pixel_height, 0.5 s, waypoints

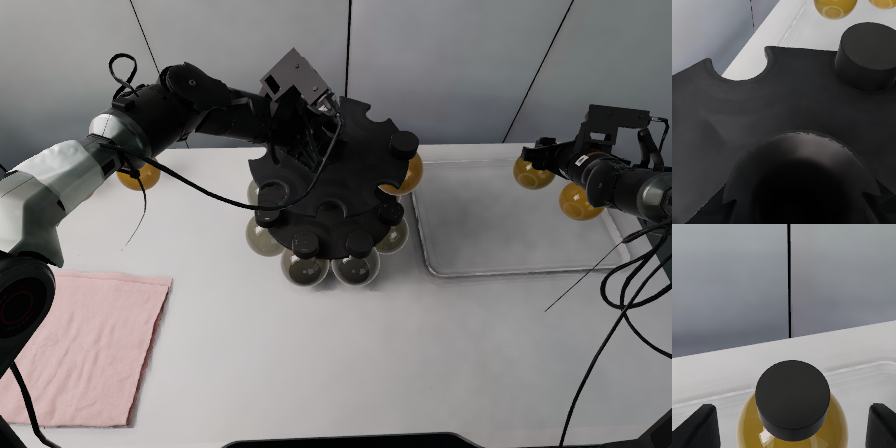R 409 551 525, 13 55 82, 99 0 -15, 63. L 0 436 438, 72 58 38, 48 -2 -88, 38. Camera 687, 2 84 55, 100 -2 0

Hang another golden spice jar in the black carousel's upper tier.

R552149115500499500501 L330135251500500500497
